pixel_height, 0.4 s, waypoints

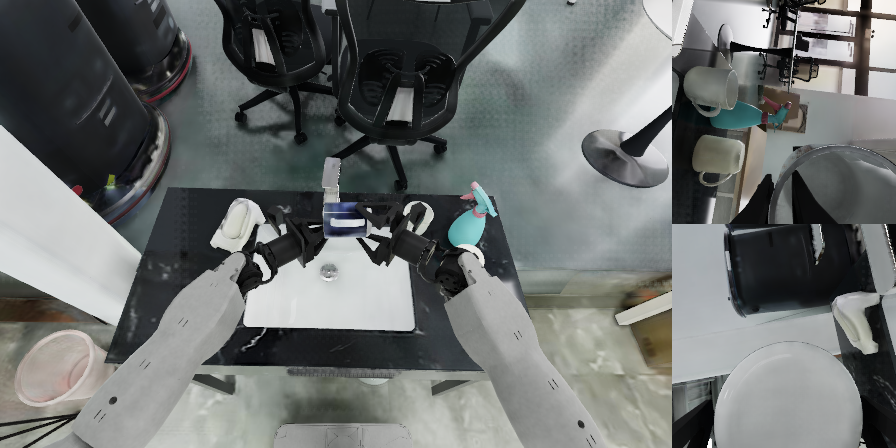R 64 581 371, -82 9 56, 0 99 -15, 88. L 1 617 383, 82 8 56, 1 -99 12, 12. Base. Head 0 58. Camera 814, 2 85 53, 100 -2 0

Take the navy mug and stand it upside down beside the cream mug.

R359220235500501500447 L330225199500500500488 B500500500
